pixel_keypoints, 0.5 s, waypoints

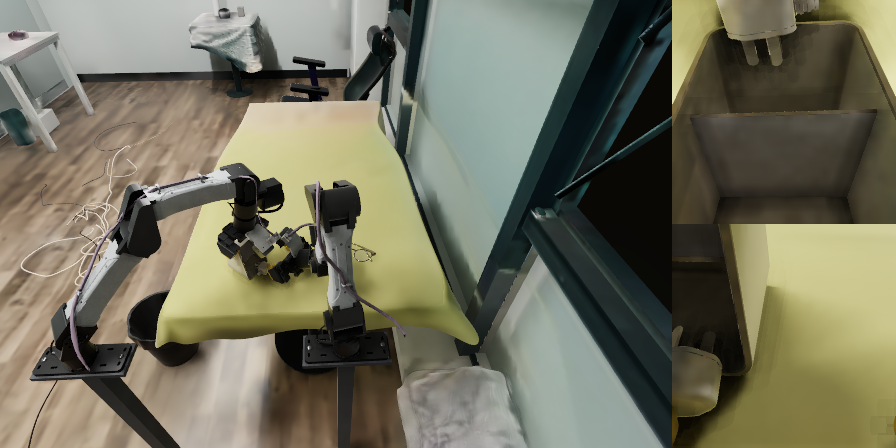R -168 106 1080, -82 5 58, 44 -58 68, 93. L -265 58 1021, -22 64 73, -53 55 -64, 86. Camera 815, 0 -75 -66

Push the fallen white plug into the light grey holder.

R473549506431569498452529504 L413492499402547506422522490
